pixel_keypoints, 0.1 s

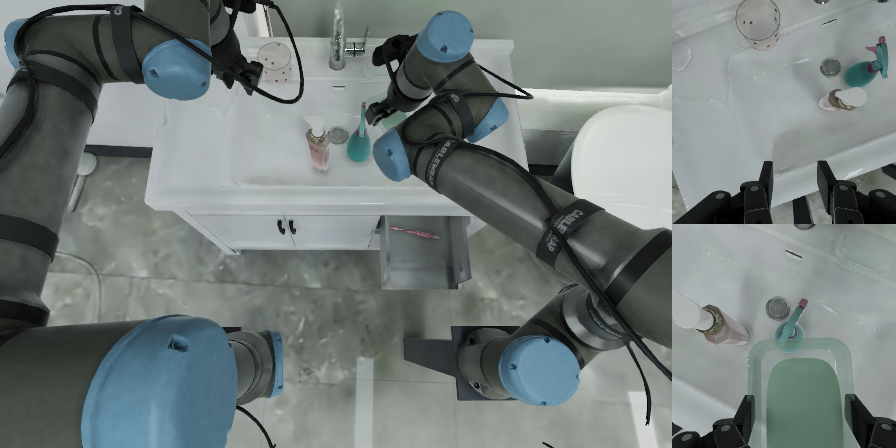R 122 -253 841, -14 7 99, 89 -43 16, 76. L -192 -277 722, 4 13 99, 94 33 -8, 40. Camera 884, 1 -29 -96

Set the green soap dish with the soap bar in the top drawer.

R566358502541388507563377497 L383238500417299500392288500
